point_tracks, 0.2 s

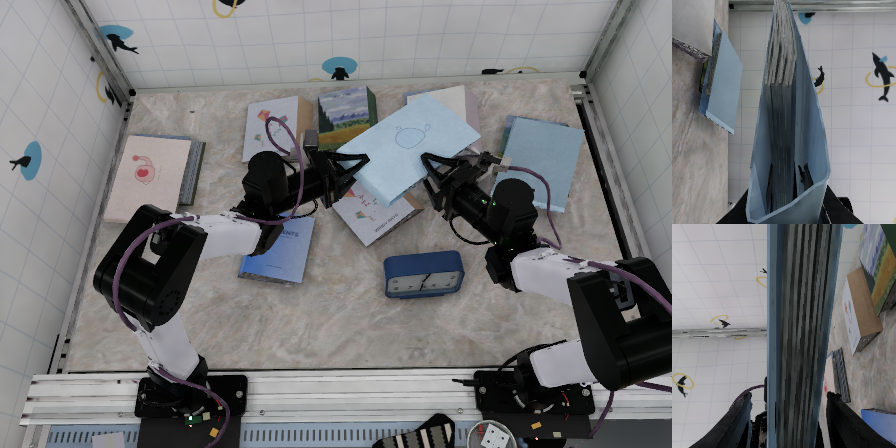R 163 -104 899, -63 -65 43, 6 51 86, 39. L 46 -109 906, 90 -39 18, -4 -50 -86, 17. Camera 943, -5 -49 -87
0: (477.8, 208.5, 0.848)
1: (428.8, 155.7, 0.874)
2: (425.7, 175.9, 0.925)
10: (300.2, 188.3, 0.885)
11: (361.4, 157.0, 0.890)
12: (361.4, 169.5, 0.923)

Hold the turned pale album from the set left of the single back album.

0: (477.8, 208.5, 0.848)
1: (428.3, 159.4, 0.883)
2: (426.2, 172.4, 0.915)
10: (300.2, 188.4, 0.885)
11: (361.3, 160.1, 0.898)
12: (361.3, 166.8, 0.915)
